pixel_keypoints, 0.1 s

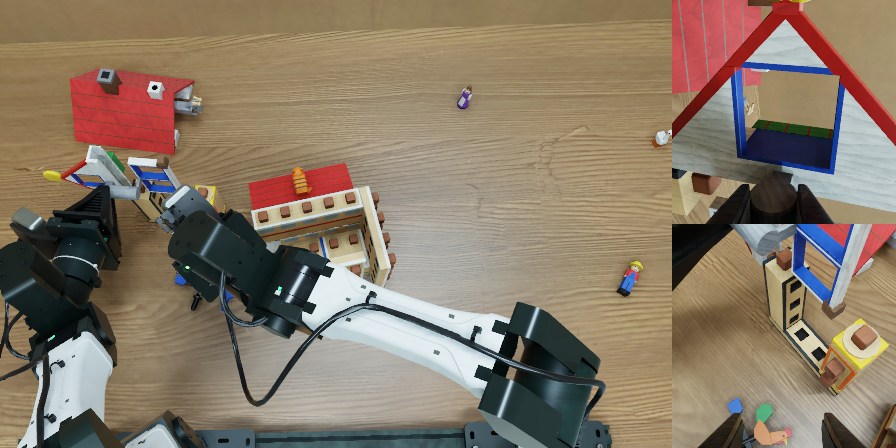R -185 20 759, -57 -25 79, 67 -69 26, 33. L -325 -38 795, 8 -81 58, 2 -58 -82, 19. Camera 906, 0 -34 -94

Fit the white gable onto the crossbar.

R401563500 L242570507269455515273468496
